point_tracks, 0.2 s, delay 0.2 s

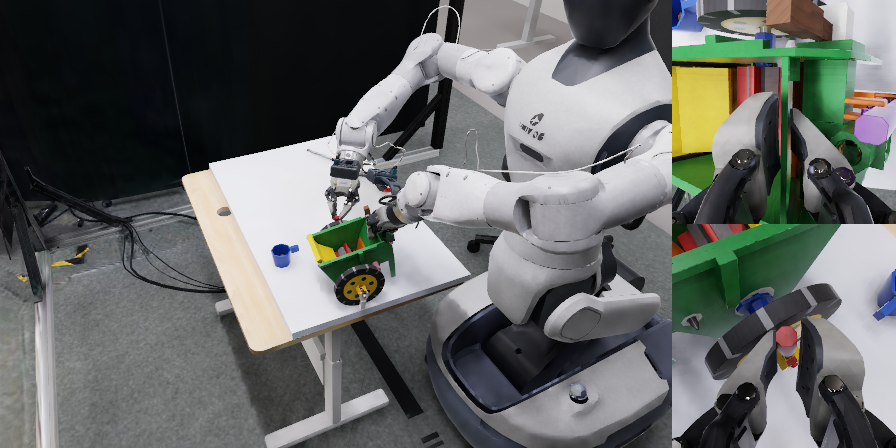R 3 -16 1368, -22 94 -27, -97 -17 19, 11. L 84 14 1290, -47 32 82, 88 8 47, 5. Camera 971, 0 -78 -63
0: (347.1, 175.4, 1.401)
1: (343.2, 218.8, 1.365)
2: (331.5, 216.8, 1.371)
10: (398.7, 213.2, 1.192)
11: (375.0, 230.3, 1.296)
12: (366.4, 229.6, 1.284)

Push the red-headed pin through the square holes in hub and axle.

0: (346.8, 175.7, 1.395)
1: (340.7, 218.8, 1.359)
2: (333.1, 217.5, 1.363)
10: (398.8, 213.3, 1.192)
11: (374.2, 230.3, 1.295)
12: (367.2, 229.7, 1.286)
